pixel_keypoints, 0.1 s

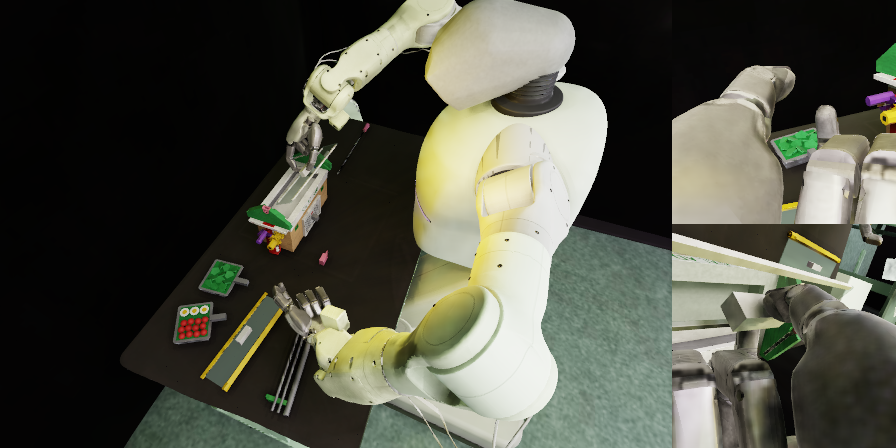R -83 -148 951, 12 99 11, 72 -1 -69, 12, tips -28 -87 195, -25 -103 195, -15 -76 100, 4 -80 92, 22 -87 79. L -124 140 764, -64 -76 7, 10 1 99, 30, tips -34 85 195, -33 122 194, -12 79 98, 5 80 91, 24 86 80. Camera 863, 0 -65 -76

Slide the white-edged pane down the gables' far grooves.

R463353504466420498471419507l500500500 L479660500447592504441598496t500500500i500499500m500500500r500500500
